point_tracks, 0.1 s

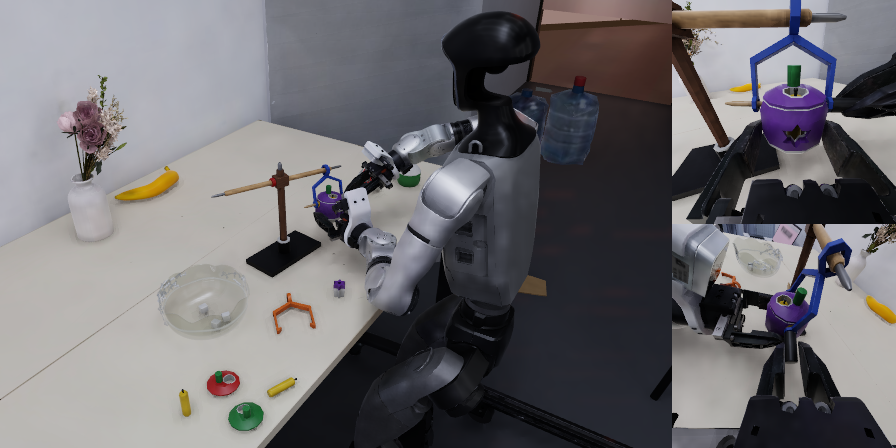R 32 -64 1266, -80 59 -10, -54 -64 55, 14. L -13 -30 1246, -58 -43 69, 81 -26 52, 60. Camera 718, 0 -85 -52
0: (394.8, 162.2, 1.277)
1: (355.2, 199.4, 1.257)
2: (346.5, 189.8, 1.275)
10: (364.8, 234.9, 1.164)
11: (345.2, 205.1, 1.267)
12: (314.4, 214.4, 1.225)

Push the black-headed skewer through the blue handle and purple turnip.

0: (395.0, 162.2, 1.278)
1: (354.0, 197.8, 1.261)
2: (348.8, 192.2, 1.272)
10: (364.2, 235.4, 1.163)
11: (342.5, 206.5, 1.263)
12: (317.2, 213.9, 1.229)
